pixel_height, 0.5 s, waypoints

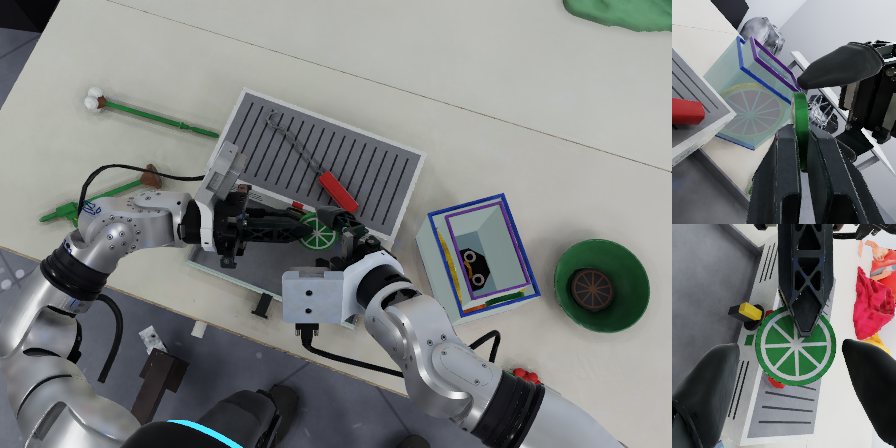R -15 660 164, -53 59 61, 4 -70 71, 59. L -36 662 177, 100 0 -5, -3 -71 -71, 6. Camera 827, 0 96 26, 100 0 0

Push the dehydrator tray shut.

R335268172493503514501 L304214165510498506495
